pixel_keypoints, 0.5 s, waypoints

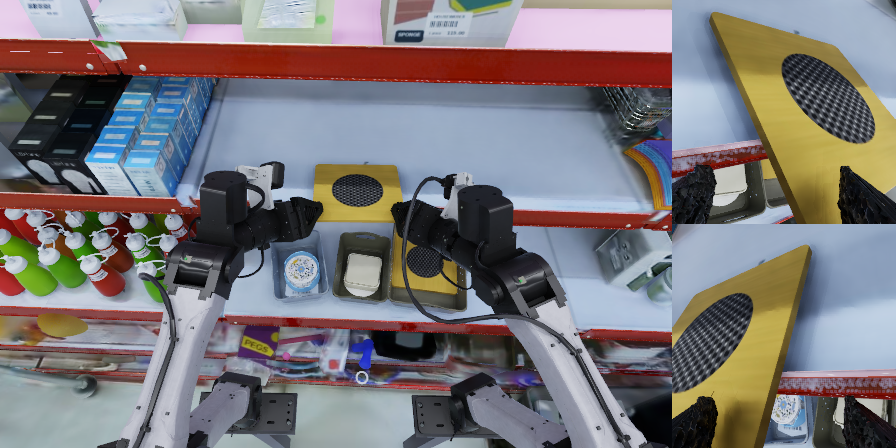R 133 -18 705, -44 -37 82, 81 24 54, 63. L -55 -26 702, 62 -29 73, 75 -4 -66, 61. Camera 930, 0 -56 -83

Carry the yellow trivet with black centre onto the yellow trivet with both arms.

R623533515562464478579505505 L418526514484469482463500506
